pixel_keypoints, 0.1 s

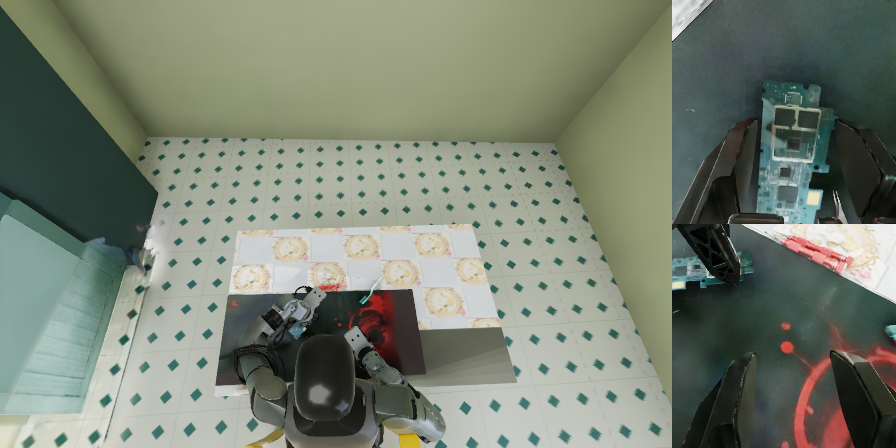R 39 358 1029, -47 -32 83, 81 -53 25, 40. L -88 322 1112, 17 33 93, 78 53 -33, 45. Camera 1156, 0 -50 -87

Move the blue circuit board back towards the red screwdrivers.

R531697500504670499520652501 L467619515480631516469617512
